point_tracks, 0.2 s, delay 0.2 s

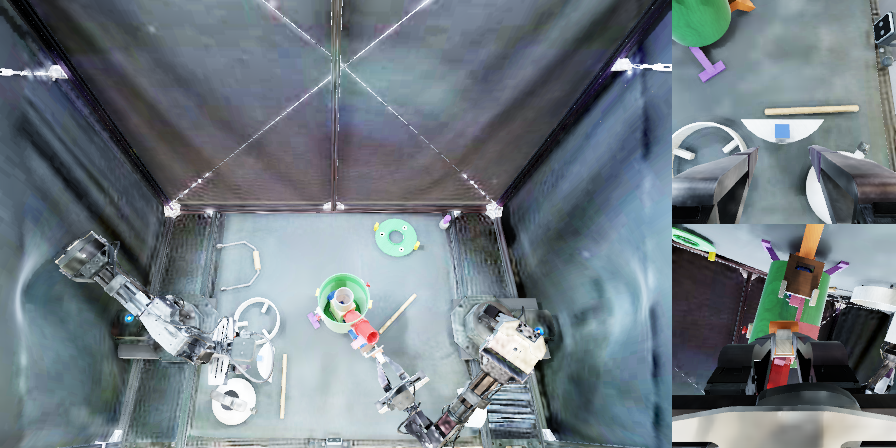R 125 368 1022, -48 -67 57, -82 57 -2, 14. L -227 340 973, 49 41 77, -3 89 -46, 38. Camera 1228, 1 -45 -89
0: (408.3, 402.4, 0.953)
1: (387.5, 357.0, 1.022)
2: (377.1, 364.3, 1.021)
10: (213.5, 348.8, 0.881)
11: (246.2, 368.3, 0.960)
12: (249.3, 344.5, 0.987)

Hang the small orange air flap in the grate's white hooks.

0: (405.4, 397.2, 0.985)
1: (380.8, 355.1, 1.040)
2: (374.9, 359.3, 1.035)
10: (213.5, 348.8, 0.881)
11: (246.2, 368.3, 0.960)
12: (249.4, 344.4, 0.987)
